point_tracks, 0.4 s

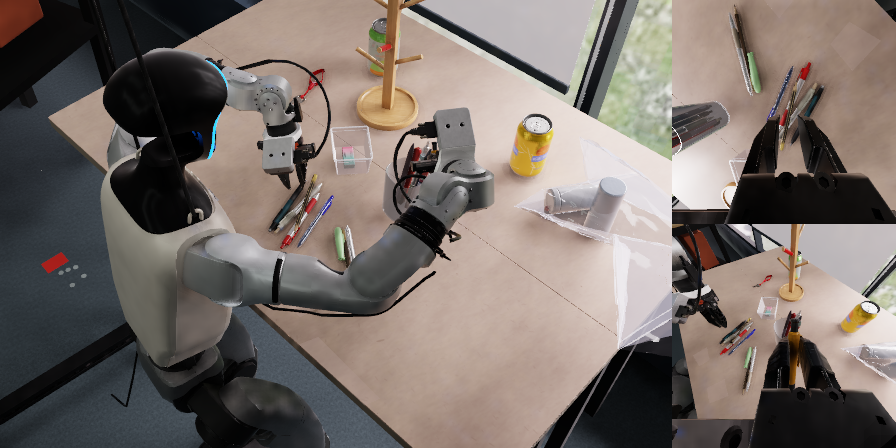R 151 -97 1161, -16 -31 94, 98 -13 12, 10. L -71 -71 1324, 18 81 55, -98 8 19, 19. Camera 1069, 0 -64 -77
0: (460.9, 180.2, 1.049)
1: (426.6, 160.8, 1.159)
2: (445.8, 158.5, 1.163)
10: (279.9, 121.1, 1.258)
11: (284.0, 183.9, 1.328)
12: (306.1, 181.8, 1.321)

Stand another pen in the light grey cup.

0: (461.1, 178.9, 1.045)
1: (429.9, 157.9, 1.155)
2: (442.8, 156.4, 1.158)
10: (292.4, 145.3, 1.240)
11: (289.3, 199.7, 1.326)
12: (310.8, 202.8, 1.316)
